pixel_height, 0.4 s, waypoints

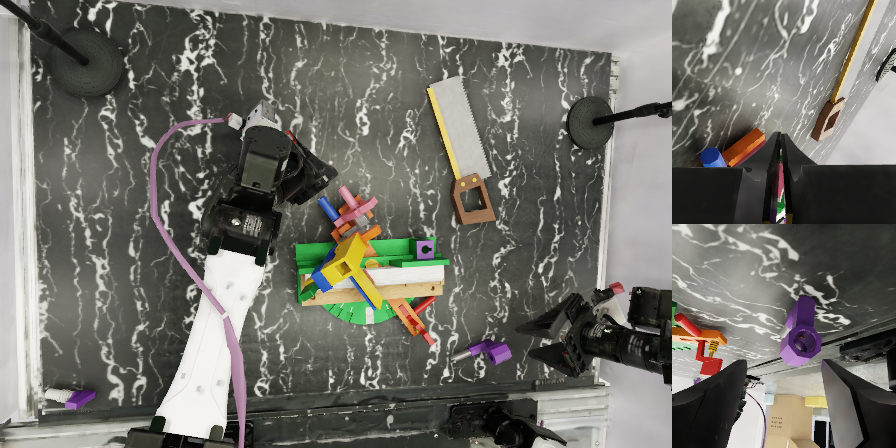R 487 630 -265, -31 95 -8, 55 11 -83, 58. L 103 647 48, 58 69 44, 55 -72 42, 0. Camera 723, 18 98 -7, 98 -18 0

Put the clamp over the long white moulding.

R524355093480523515499 L329171076501499501500
